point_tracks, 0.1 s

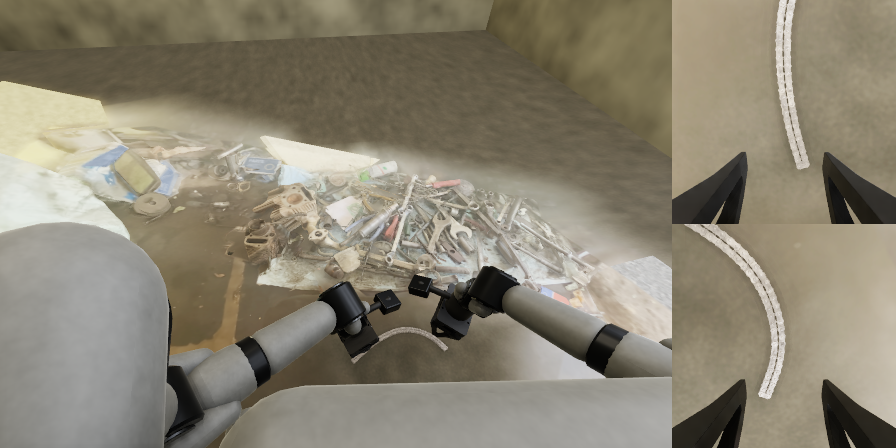R 240 232 765, -18 62 77, 49 -62 61, 48. L 53 258 744, 24 60 76, 45 63 -63, 48. Base. Camera 772, -1 -70 -71
0: (464.8, 301.6, 0.673)
1: (435.5, 336.5, 0.744)
2: (444.4, 312.9, 0.786)
10: (348.2, 318.8, 0.652)
11: (367.7, 352.4, 0.722)
12: (352.4, 326.6, 0.766)
base: (0.000, 0.000, 0.000)

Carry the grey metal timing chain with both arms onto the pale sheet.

0: (464.0, 302.4, 0.676)
1: (434.8, 337.2, 0.747)
2: (443.8, 313.4, 0.789)
10: (349.0, 319.1, 0.654)
11: (368.5, 352.1, 0.725)
12: (353.4, 326.5, 0.768)
